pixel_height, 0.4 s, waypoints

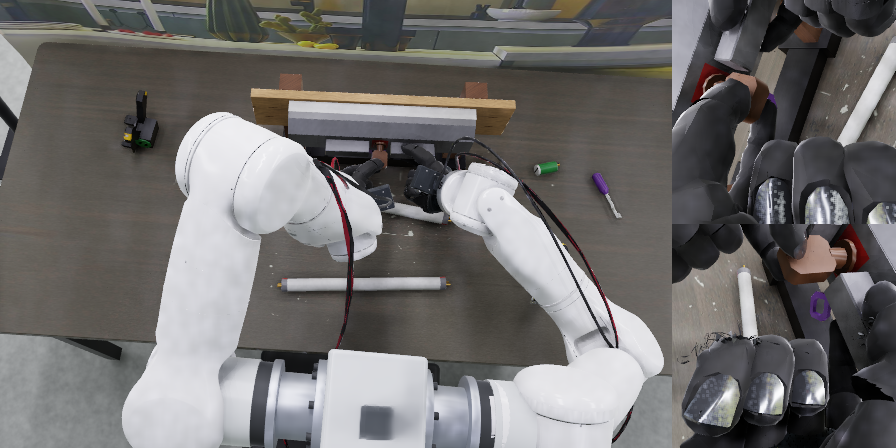R 144 1020 513, -47 2 88, 3 -100 4, 15, tips 12 -142 200, 8 -162 191, 2 -128 109, 15 -127 98, 24 -125 89. L 87 1021 489, 50 0 86, -11 99 6, 8, tips -4 150 185, -1 159 179, -18 123 105, -6 123 92, 0 126 80. Camera 1253, 1 94 34, 100 -1 0

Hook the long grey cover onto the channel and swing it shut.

R407152233500500500511t494503502i498496502 L376163234500500500513t495495503i498505503r500500500
